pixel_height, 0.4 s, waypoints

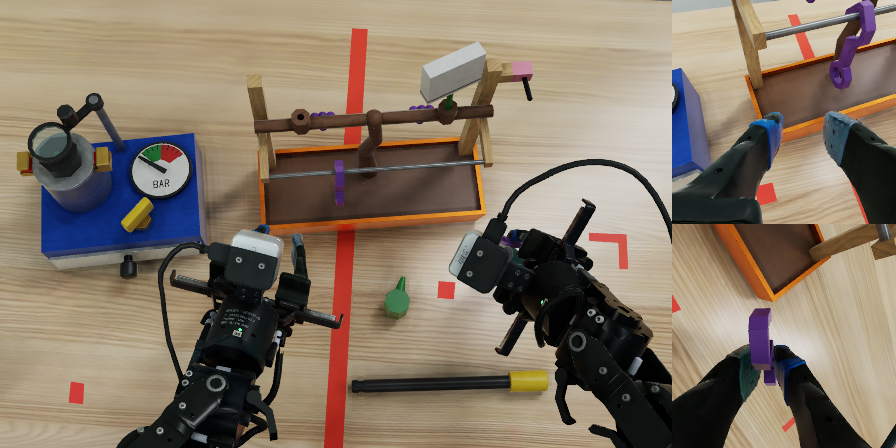R 179 813 263, -18 72 67, 42 -56 72, 7. L -57 799 264, 23 38 90, 97 1 -25, 27. Camera 910, 0 94 33, 100 0 0

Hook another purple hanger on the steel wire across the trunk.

R477231109506537538493 L279237110500500500501
